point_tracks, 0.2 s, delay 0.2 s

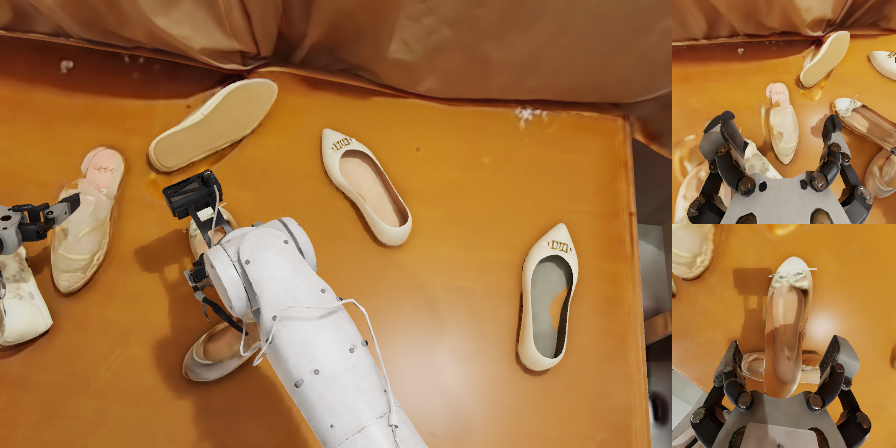R -157 49 862, -33 1 94, 85 -43 31, 112. L -404 -45 809, 17 -56 81, 98 18 -7, 108. Camera 911, 0 -38 -92
0: (241.7, 262.0, 0.749)
1: (183.5, 279.1, 0.842)
2: (266.8, 237.9, 0.882)
10: (-22.6, 243.0, 0.712)
11: (80.3, 199.0, 0.805)
12: (-9.4, 181.9, 0.814)

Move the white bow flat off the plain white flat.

0: (243.2, 266.8, 0.771)
1: (186.5, 283.2, 0.864)
2: (267.6, 242.8, 0.904)
10: (-22.5, 243.1, 0.712)
11: (80.1, 199.0, 0.805)
12: (-8.9, 181.9, 0.814)
